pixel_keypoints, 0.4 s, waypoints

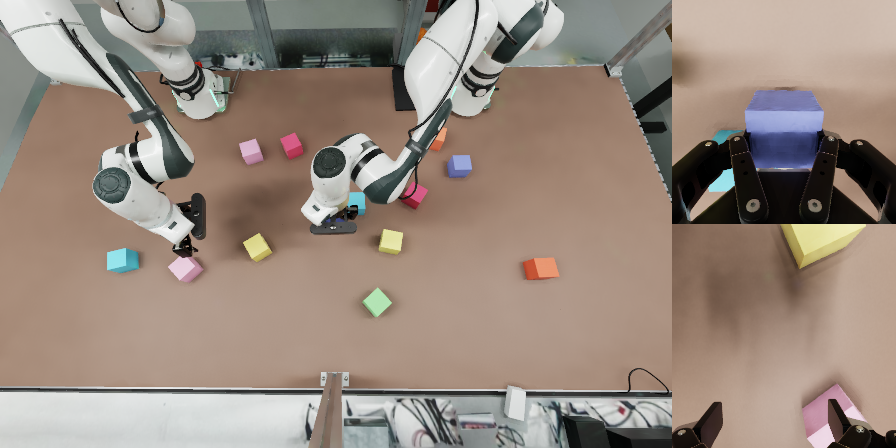R -434 41 878, -1 33 94, 17 93 -33, 88. L -3 -11 920, 3 33 94, -100 2 2, 57. Camera 935, -2 -33 -94

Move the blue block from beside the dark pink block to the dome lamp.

R283514481312504486311560482 L498476521493497518505498520
